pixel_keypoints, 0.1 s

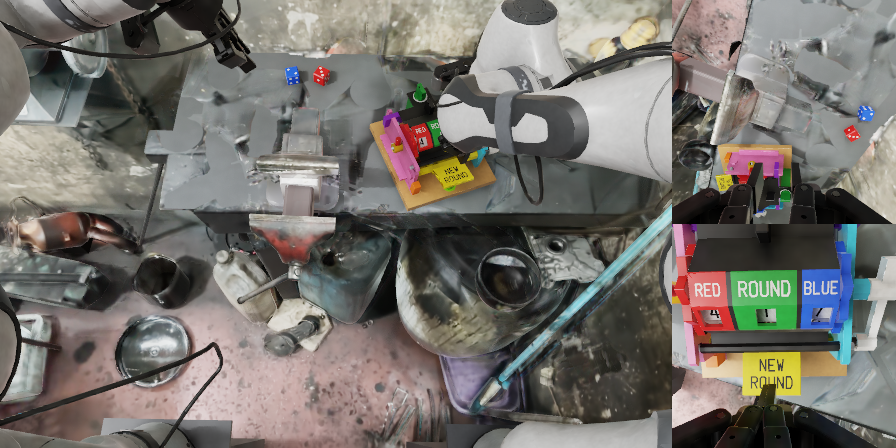R 246 -132 919, 1 40 92, 95 -29 12, 0. L -147 -265 751, 34 27 90, -34 -86 38, 27. Camera 922, 1 -39 -92

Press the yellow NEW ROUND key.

R641356511619411510628407510 L363175500404239499412267501
